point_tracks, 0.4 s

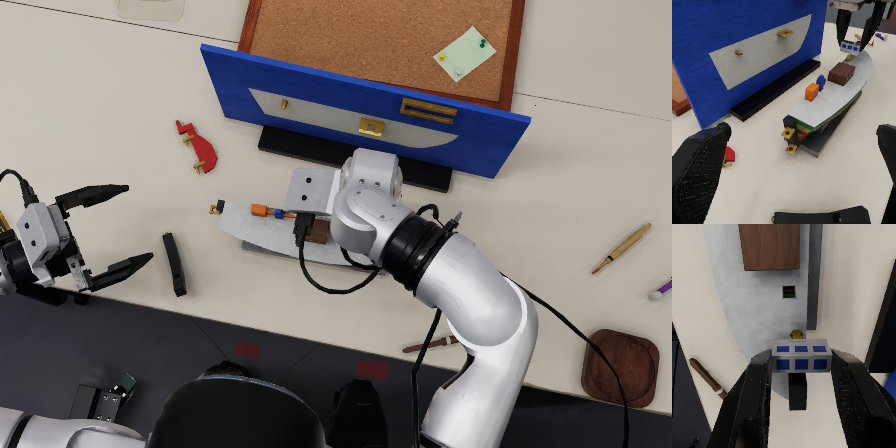R 37 0 853, -1 24 97, 21 -95 24, 32. L -232 0 808, 89 -35 31, 43 87 -24, 81. Camera 940, 0 -26 -96
0: (372.7, 195.6, 0.736)
1: (362.8, 244.5, 0.846)
2: (371.3, 203.6, 0.859)
10: (23.1, 262.4, 0.771)
11: (147.2, 263.3, 0.796)
12: (115.4, 185.5, 0.820)

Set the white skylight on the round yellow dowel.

0: (373.2, 197.6, 0.742)
1: (365.8, 233.4, 0.856)
2: (368.8, 217.6, 0.860)
10: (23.2, 262.2, 0.771)
11: (147.4, 263.4, 0.796)
12: (115.4, 185.1, 0.820)
